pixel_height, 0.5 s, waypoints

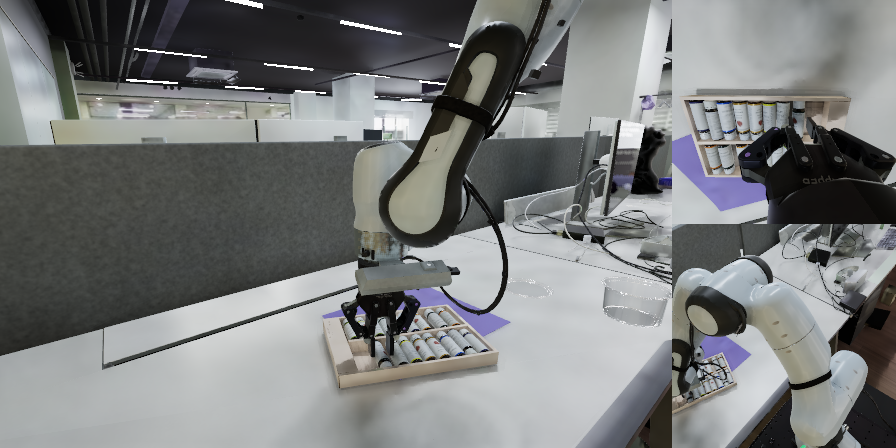R 70 346 518, 1 100 -2, -99 0 -17, 29. Camera 383, -1 23 97, 100 3 0

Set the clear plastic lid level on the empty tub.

R405316077502491498501
